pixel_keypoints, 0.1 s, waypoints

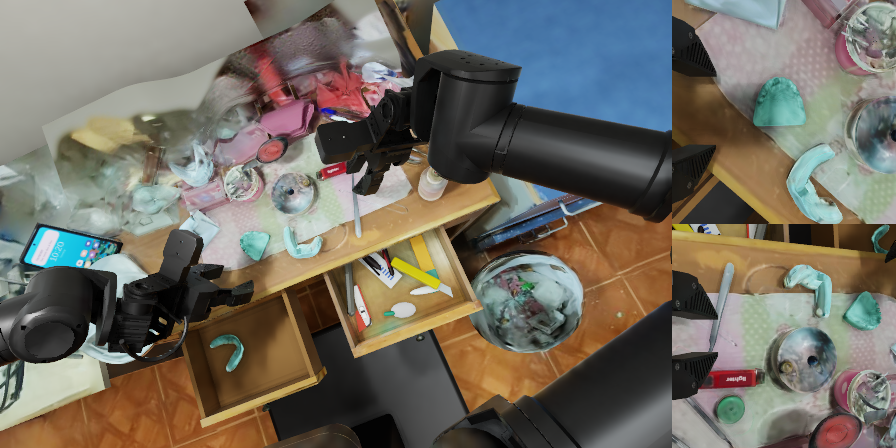R 41 -88 721, -23 29 93, -31 -93 21, 32. L -207 112 758, 25 -4 97, 89 40 -21, 66. Camera 769, -16 -17 -97

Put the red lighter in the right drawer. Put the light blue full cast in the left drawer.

R540377502521443500513402501 L365591497419589497382560499
